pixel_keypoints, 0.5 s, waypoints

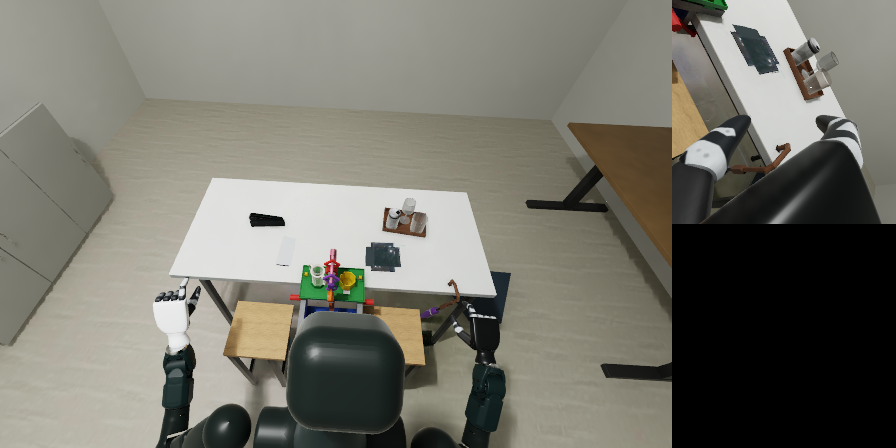R 398 278 980, -32 -45 83, 50 -83 -26, 52, tips 10 62 189, 26 129 188, 7 87 132, -14 98 127, -34 112 121. L -434 180 916, 22 -77 59, -22 -63 -74, 49, tips 9 93 188, -1 145 196, 15 94 146, 37 102 140, 57 114 132. Camera 1134, 2 -62 -78

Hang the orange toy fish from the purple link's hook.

R649671502615643503630615501t500501500i500499500 L336646502349579499364598506i500500500
